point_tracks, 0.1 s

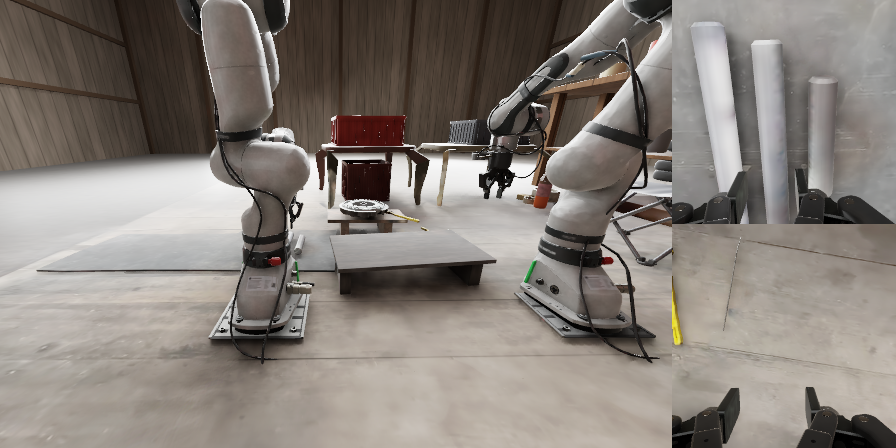R 623 -110 1021, 0 94 33, 98 -6 16, 55. L -193 8 991, 0 99 15, 100 0 0, 40. Camera 436, 0 -94 -33
0: (499.1, 165.6, 0.981)
1: (484.4, 196.8, 1.015)
2: (501.0, 196.0, 1.027)
10: (284.9, 194.7, 0.973)
11: (293.7, 225.9, 0.991)
12: (278.2, 226.0, 0.991)

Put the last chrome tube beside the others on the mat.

0: (499.1, 165.7, 0.981)
1: (484.4, 196.8, 1.015)
2: (501.1, 196.0, 1.027)
10: (283.6, 181.2, 0.953)
11: (294.5, 213.4, 0.971)
12: (274.5, 213.4, 0.971)
